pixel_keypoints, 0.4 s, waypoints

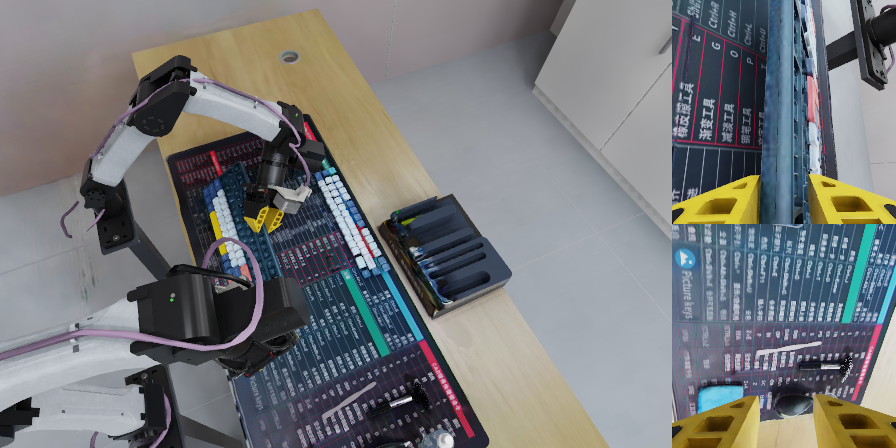R -90 183 650, 24 35 90, 81 -59 1, 26. L -159 7 932, -19 98 3, -65 -10 -75, 22. Camera 884, 1 -51 -86

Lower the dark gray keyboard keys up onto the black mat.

R405668500427696500454667500 L441432525425510519436513514
